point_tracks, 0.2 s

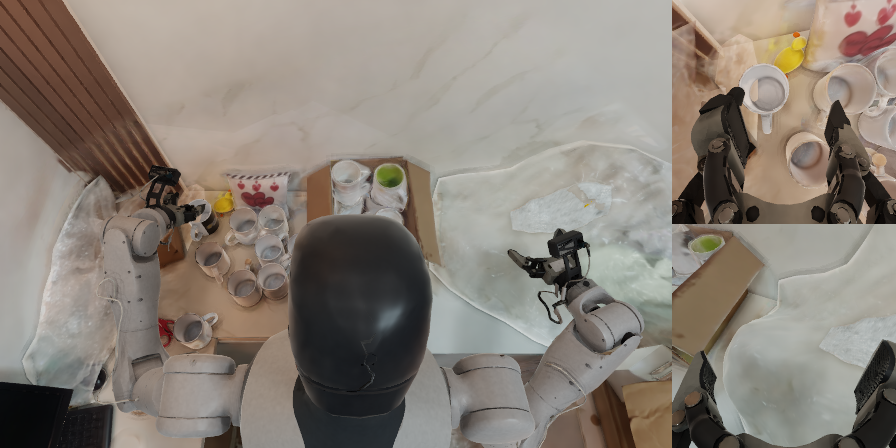R 462 38 1014, -37 -69 62, 92 -35 16, 121. L -389 -49 1139, 19 -30 93, 98 16 -15, 63. Camera 1221, -1 -43 -90
0: (566.6, 279.0, 0.939)
1: (505.3, 250.8, 1.002)
2: (555.8, 229.5, 1.025)
10: (164.4, 218.6, 1.027)
11: (204.3, 207.9, 1.133)
12: (175.4, 203.0, 1.145)

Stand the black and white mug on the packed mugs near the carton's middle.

10: (182.6, 203.3, 1.082)
11: (213.9, 203.2, 1.198)
12: (190.7, 200.3, 1.204)
